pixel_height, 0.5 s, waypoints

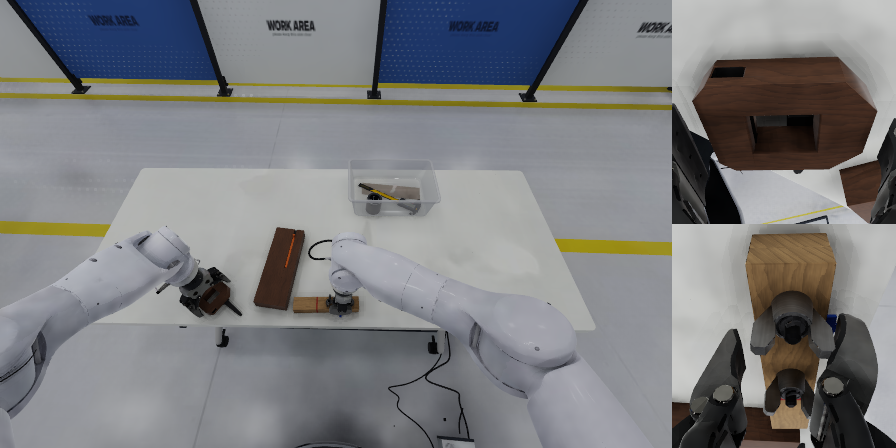R 7 779 262, -7 100 0, 0 0 -100, 53. L -354 790 284, 13 99 -3, 58 -5 81, 110. Camera 808, -1 83 56, 100 1 0

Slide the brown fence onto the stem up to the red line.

R340303028500499501460 L214297016500499500460
